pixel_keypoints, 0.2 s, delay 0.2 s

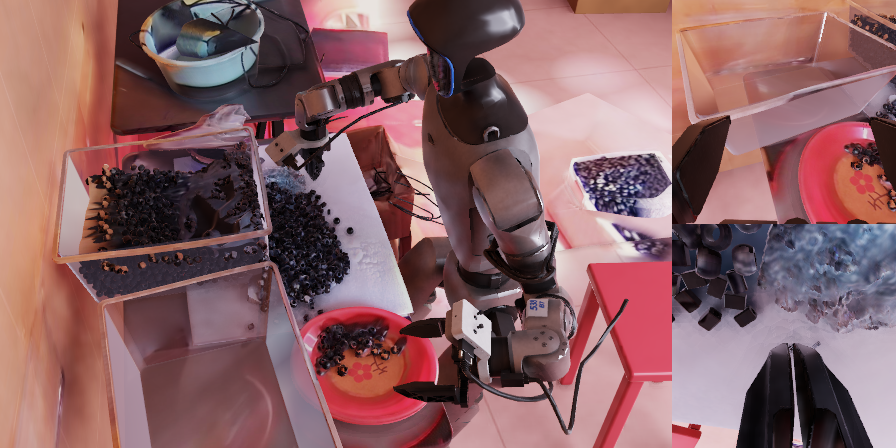R -45 -98 1518, -1 73 69, -51 -60 62, 3. L 87 169 953, -96 8 28, 15 -71 69, 82. Camera 978, 0 -74 -68

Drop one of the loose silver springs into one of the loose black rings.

R486362463489441466484436462 L666698500
